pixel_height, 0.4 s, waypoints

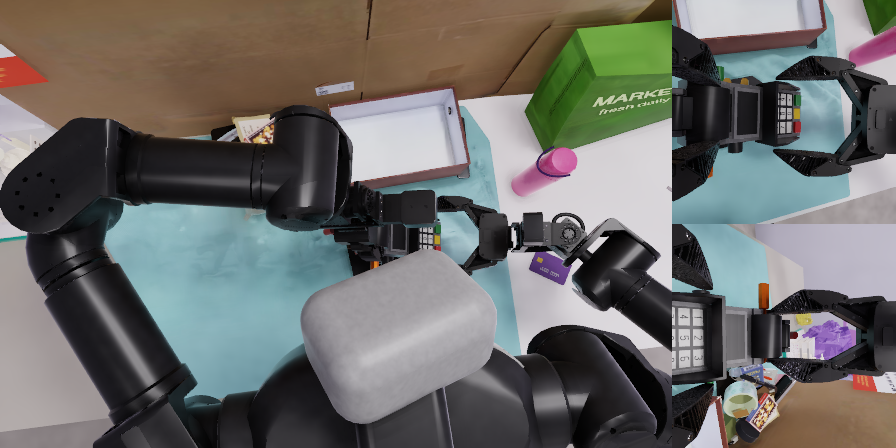R 146 899 120, -96 27 5, 5 -1 100, 91. L 79 861 124, 35 94 -2, -4 -1 -100, 54. Camera 1116, 0 99 16, 100 0 0

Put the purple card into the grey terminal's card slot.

R457242207500500500501 L381232255499500499460
